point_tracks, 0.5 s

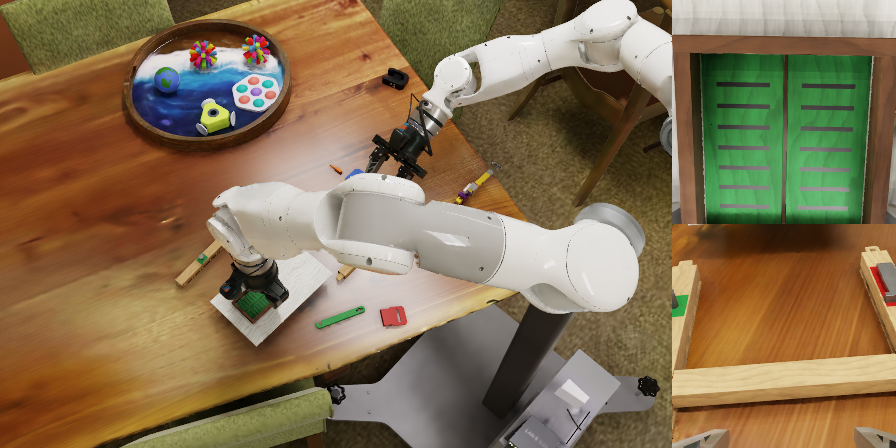R 86 -78 1378, -60 79 14, -69 -60 41, 43. L -147 138 1254, 0 51 86, -73 -59 35, 64. Camera 1204, 0 -51 -86
0: (407.4, 146.0, 1.361)
1: (384.6, 197.3, 1.365)
2: (364.4, 181.1, 1.390)
10: (257.3, 265.1, 1.150)
11: (249.9, 278.8, 1.268)
12: (278.3, 304.4, 1.239)

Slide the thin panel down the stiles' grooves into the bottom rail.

0: (405.4, 147.0, 1.364)
1: (383.7, 198.7, 1.368)
2: (362.7, 182.5, 1.392)
10: (257.2, 265.2, 1.150)
11: (256.5, 284.9, 1.261)
12: (271.2, 298.2, 1.246)
